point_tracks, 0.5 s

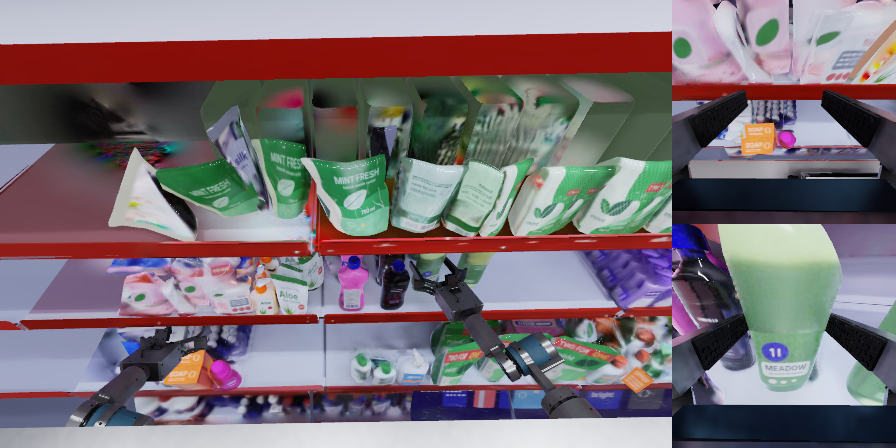R 265 103 943, -24 -53 82, 97 -19 16, 92. L -381 274 839, 0 -7 100, 100 -2 0, 92. Base. Camera 848, -1 -71 -71
0: (447.0, 287.1, 0.845)
1: (408.1, 263.0, 0.934)
2: (443.1, 255.2, 0.952)
10: (166.3, 349.7, 0.719)
11: (212.0, 328.0, 0.839)
12: (169.2, 328.8, 0.839)
base: (0.000, 0.000, 0.000)

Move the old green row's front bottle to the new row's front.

0: (447.0, 287.1, 0.845)
1: (410.5, 262.5, 0.935)
2: (440.7, 255.8, 0.951)
base: (0.000, 0.000, -0.001)
